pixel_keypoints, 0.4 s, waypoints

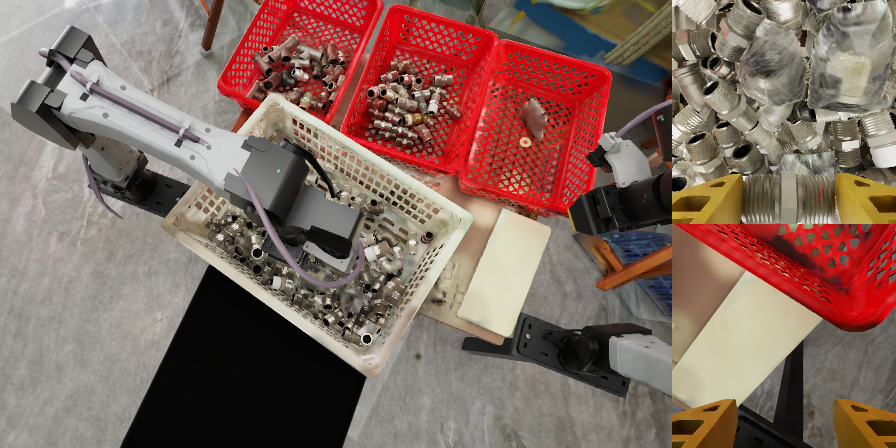R 404 -14 617, -12 17 98, 97 -19 15, 44. L -55 30 655, 5 30 95, -41 88 -25, 41. Camera 769, 1 -27 -96

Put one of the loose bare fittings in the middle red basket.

R825459500735492499772480500 L490409485499461497504445479
